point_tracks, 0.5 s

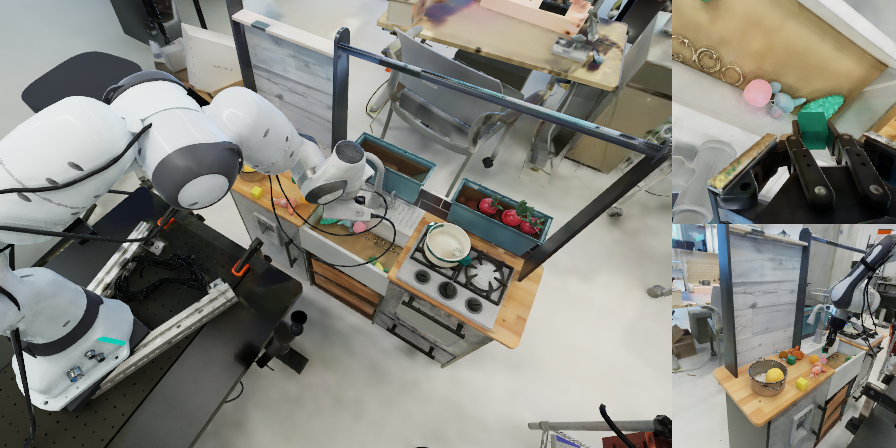R 20 -45 1087, -3 37 93, -100 -5 -1, 30. Camera 926, 0 -53 -85
0: (343.8, 194.0, 0.976)
1: (349.6, 210.9, 1.087)
2: (334.5, 210.1, 1.087)

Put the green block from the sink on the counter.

0: (341.0, 193.1, 0.965)
1: (342.1, 209.9, 1.077)
2: (336.0, 209.5, 1.076)
